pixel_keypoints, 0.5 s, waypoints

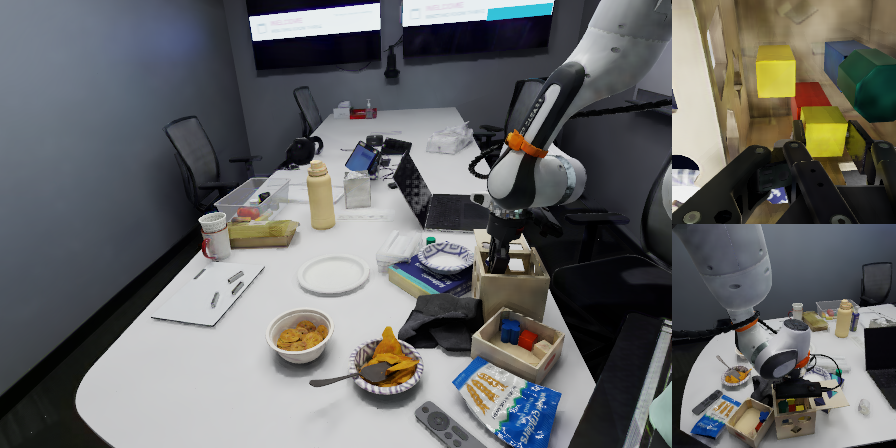R 377 129 915, -4 92 39, -28 37 -89, 36. Camera 626, -8 -90 -42

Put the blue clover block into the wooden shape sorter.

R668493484656553488658572480
